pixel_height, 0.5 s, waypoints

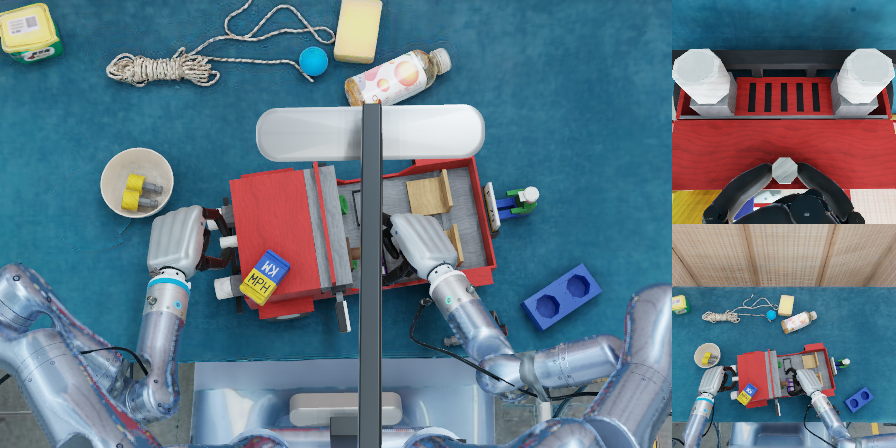R 55 1256 269, -90 41 -13, -15 0 99, 70, tips -39 88 126, -52 143 137, -53 87 95, -55 85 65, -70 83 53. L -163 1224 280, 78 61 13, -16 0 99, 16, tips 19 102 110, 44 112 136, 38 76 82, 48 75 63, 62 70 51. Camera 1346, 0 97 25, 100 0 0

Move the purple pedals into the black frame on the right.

R372260062500500500463t502503496i500492500 L228242122500500500484t500500501i500500500r500500500l500500500
